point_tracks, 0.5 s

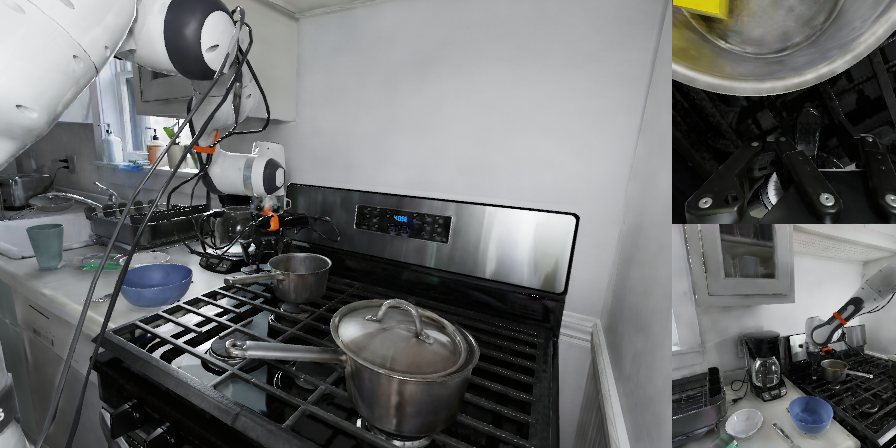R -191 133 965, -5 98 20, -87 5 -49, 47. Camera 400, 4 -98 -22
0: (266.8, 229.8, 0.941)
1: (277.9, 271.1, 0.982)
2: (254.1, 274.0, 0.949)

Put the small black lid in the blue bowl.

0: (267.3, 231.5, 0.951)
1: (271.1, 273.2, 0.981)
2: (264.0, 274.1, 0.972)
